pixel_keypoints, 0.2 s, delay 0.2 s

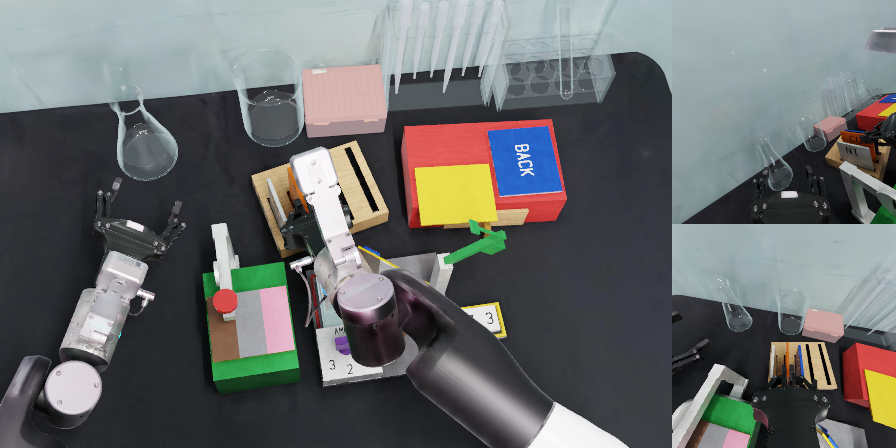R -40 -22 1097, -30 -49 82, 93 -33 15, 5. L -236 -28 1066, 22 -85 48, 90 36 23, 69. Camera 1084, 0 -42 -91

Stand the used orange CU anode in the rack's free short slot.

R496549509461482510476475509
